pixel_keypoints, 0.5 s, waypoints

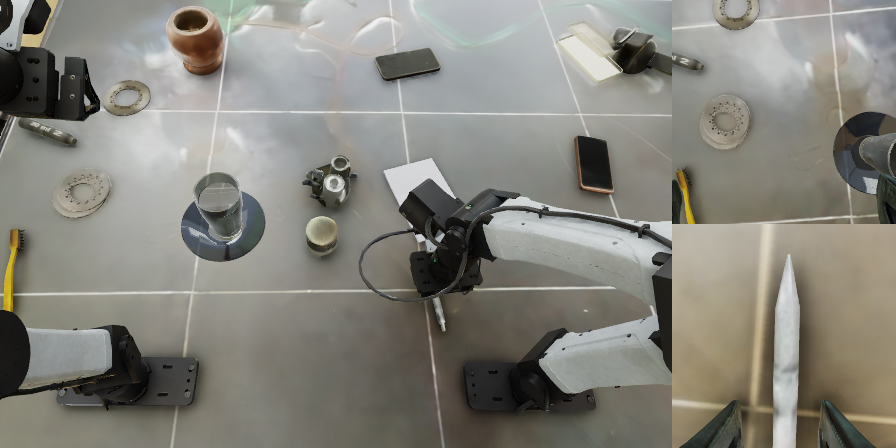R 168 108 747, -4 46 89, 99 -12 11, 39. L -346 -150 518, -4 -4 100, 100 5 5, 98. Camera 720, 4 -46 -89

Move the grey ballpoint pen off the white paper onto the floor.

R616552500590594502601591497 L140266500
